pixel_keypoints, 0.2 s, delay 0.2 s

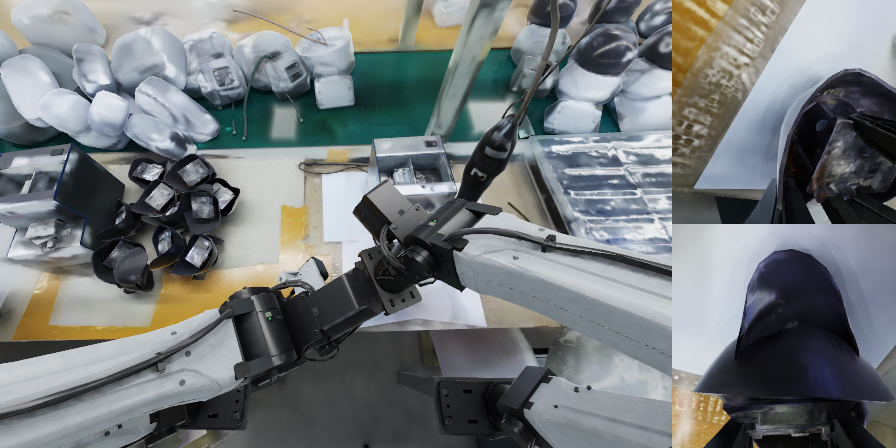R 59 120 490, -28 48 83, 37 85 -36, 39. L 31 151 480, 44 15 89, 66 -72 -20, 3. Camera 543, -2 -44 -90

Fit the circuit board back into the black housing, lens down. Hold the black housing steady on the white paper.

R569567516532581511542619518 L484645500521624501514634499
